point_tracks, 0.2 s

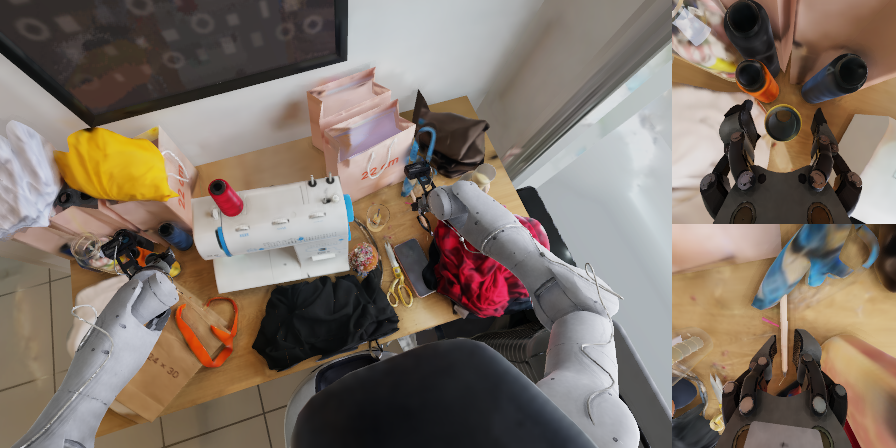R 260 -62 1061, -11 -3 99, 95 -28 10, 22. L -485 97 925, -40 -25 88, 80 -57 20, 74. Camera 1015, 0 -32 -95
0: (435.5, 202.7, 0.941)
1: (413.7, 205.9, 1.058)
2: (426.3, 202.1, 1.063)
10: (152.7, 277.0, 0.818)
11: (171.7, 249.7, 0.934)
12: (140.2, 270.3, 0.915)

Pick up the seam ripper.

0: (435.1, 203.6, 0.944)
1: (413.6, 207.2, 1.061)
2: (426.0, 203.5, 1.065)
10: (152.7, 277.1, 0.819)
11: (171.8, 249.7, 0.934)
12: (140.1, 270.5, 0.915)
